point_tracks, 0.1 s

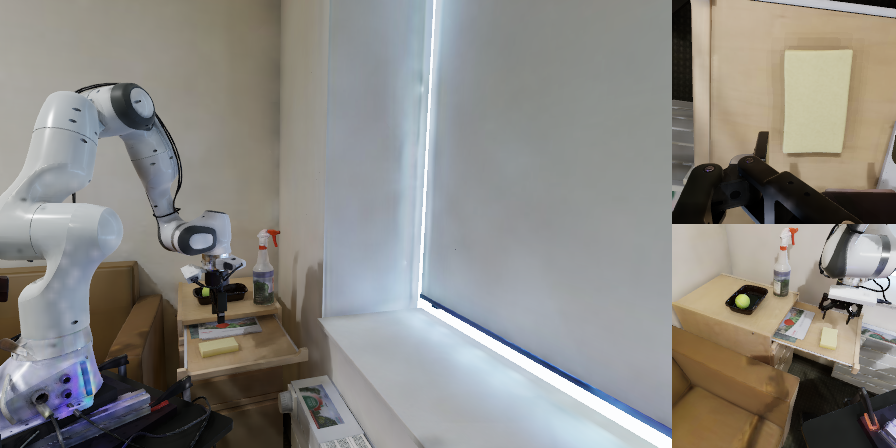R -379 305 1205, -2 99 12, -47 -12 88, 89. Camera 533, 2 -99 -13
0: (217.3, 282.4, 1.190)
1: (221.4, 324.8, 1.157)
2: (214.9, 313.3, 1.253)

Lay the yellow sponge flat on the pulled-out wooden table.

done
